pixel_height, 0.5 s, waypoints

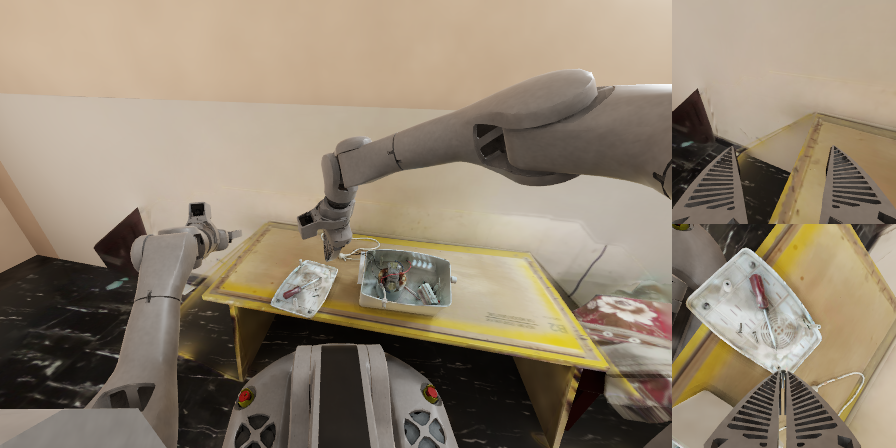R -16 485 658, -10 93 35, -38 -36 85, 5. L -365 456 730, -19 46 87, 98 0 21, 119. Base. Camera 607, 1 49 87, 100 -1 0

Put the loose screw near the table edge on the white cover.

R318264084505499501495 L219235151 B500500500
